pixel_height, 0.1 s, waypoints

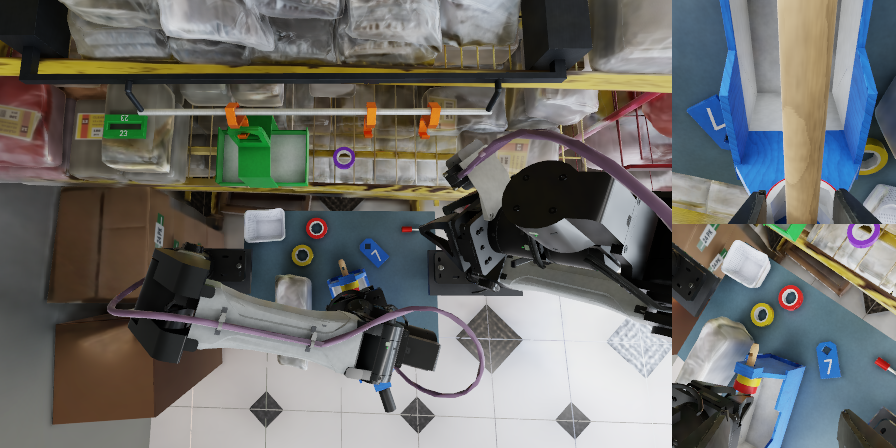R 132 445 60, -55 81 20, 74 36 56, 45. L 26 669 -68, -5 98 17, -95 1 -32, 27. Camera 775, -2 99 13, 100 2 0

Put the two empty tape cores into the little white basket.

R441227329503490498501 L355301105500500502525
